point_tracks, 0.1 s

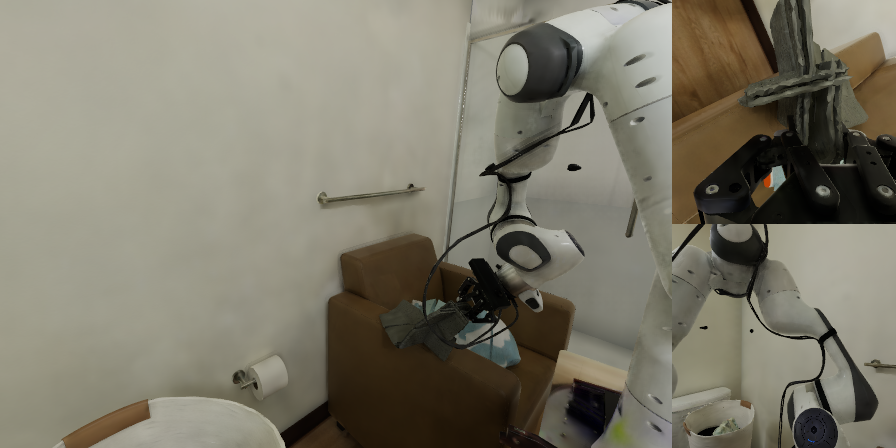R 356 256 862, -52 62 59, -16 -74 65, 36. Camera 458, 1 -97 -24
0: (492.6, 292.1, 0.791)
1: (462.7, 321.5, 0.844)
2: (454.5, 303.5, 0.880)

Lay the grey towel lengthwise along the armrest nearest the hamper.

0: (501.8, 304.1, 0.773)
1: (467.8, 327.0, 0.838)
2: (464.3, 320.2, 0.849)
